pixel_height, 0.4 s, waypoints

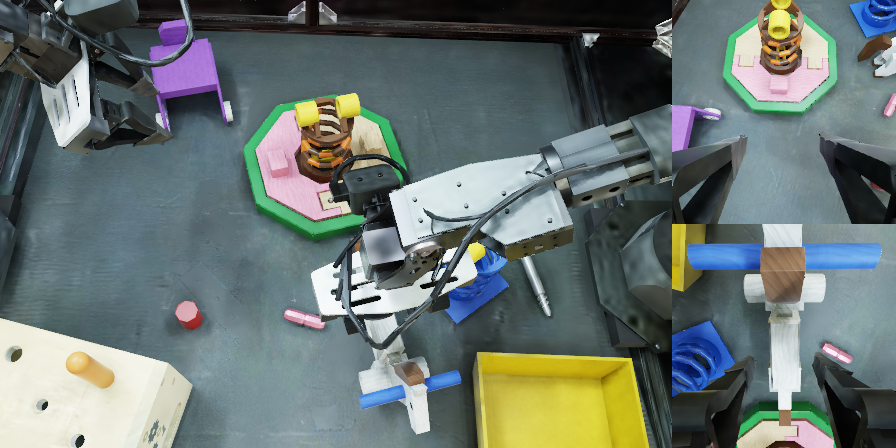R 80 590 178, 1 100 1, -97 1 -25, 49. L -167 491 364, 62 76 20, 31 -1 -95, 50. Camera 699, 4 90 44, 100 -5 0

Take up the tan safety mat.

R392279155515487521501 L156113207500500500501
